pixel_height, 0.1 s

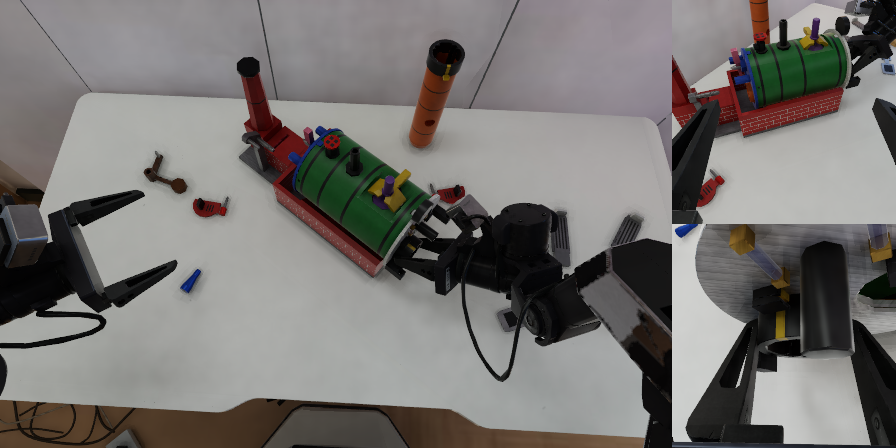R 117 644 226, -80 46 38, 58 46 67, 54. L -213 454 182, 84 14 52, 52 0 -85, 97. Camera 729, 0 92 39, 100 0 0

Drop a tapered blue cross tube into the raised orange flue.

R411252086500500500464 L147232275500500500501
